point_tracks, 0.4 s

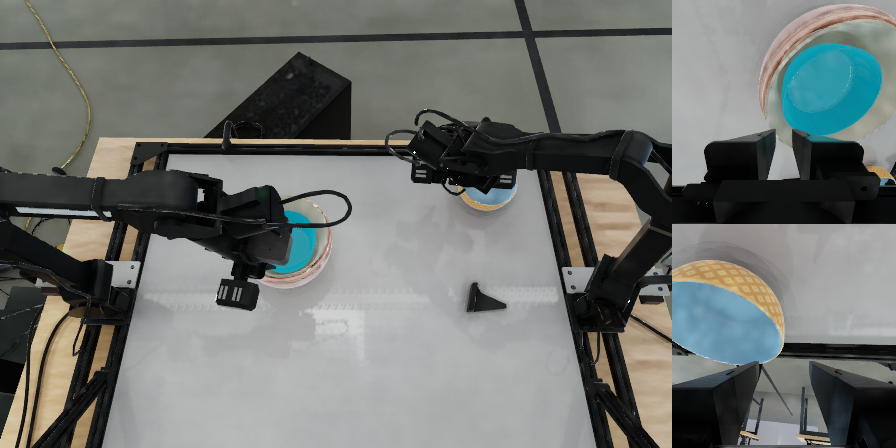R 251 -109 884, 21 -13 97, -98 -9 20, 41. L -109 62 736, 37 35 86, 18 -94 30, 15. Camera 838, -2 -44 -90
0: (464.5, 170.5, 0.768)
1: (475.6, 171.0, 0.878)
2: (444.6, 169.2, 0.890)
10: (229.5, 237.7, 0.633)
11: (273.4, 250.8, 0.741)
12: (268.9, 270.6, 0.730)

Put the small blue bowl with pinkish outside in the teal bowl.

0: (464.5, 170.5, 0.768)
1: (475.9, 171.1, 0.878)
2: (444.3, 169.2, 0.890)
10: (203.4, 206.1, 0.637)
11: (253.3, 218.5, 0.745)
12: (252.1, 238.5, 0.734)
